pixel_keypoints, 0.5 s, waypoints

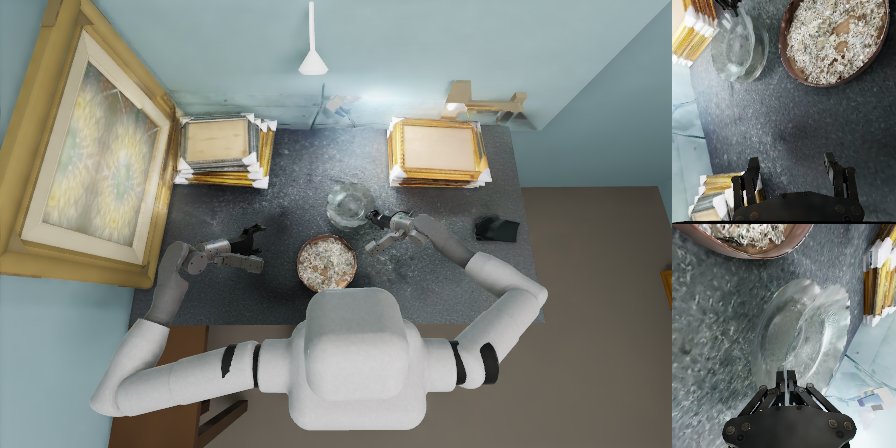R 116 -26 1253, -59 -19 79, -56 -61 -56, 3. L -243 51 1100, 55 -14 82, -23 92 32, 72. Camera 1259, -1 -31 -95

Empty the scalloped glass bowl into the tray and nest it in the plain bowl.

R553499518531491514529489519 L395534500
